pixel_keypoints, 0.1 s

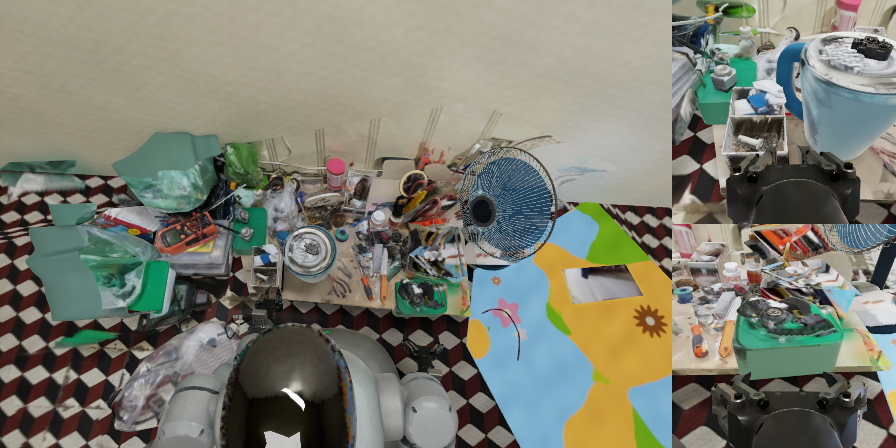R 300 379 1240, 8 -54 84, 99 10 -3, 97. L -220 228 1239, 2 -45 89, 100 2 -1, 26. Camera 1368, 1 -39 -92

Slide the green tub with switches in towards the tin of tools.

R584699527564656525596660526 L423636472436602474427600474
